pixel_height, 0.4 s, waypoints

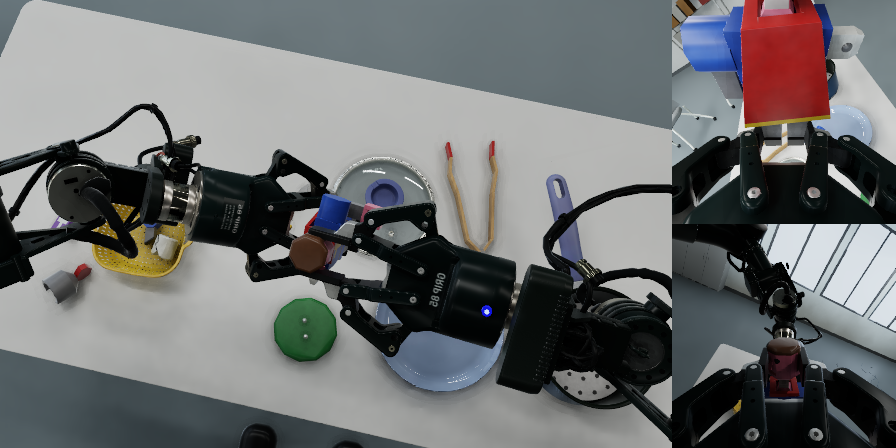R -15 539 130, -95 8 29, 23 -43 87, 32. L 6 666 187, 90 43 -5, -26 45 -85, 43. Camera 992, 0 96 28, 100 0 0

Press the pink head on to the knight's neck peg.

R319254454498502497468 L342230329500501499457
